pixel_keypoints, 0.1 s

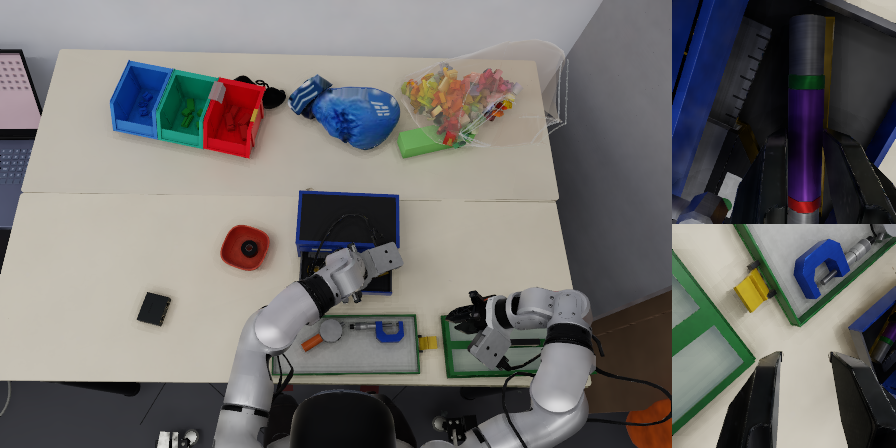R 214 176 909, -60 28 75, -71 -62 -33, 24. L 51 104 1012, 22 18 96, 35 90 -25, 16. Camera 1018, 2 -37 -93

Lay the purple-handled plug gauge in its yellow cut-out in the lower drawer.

R676631500627658501610635499 L513569499527584501524570497
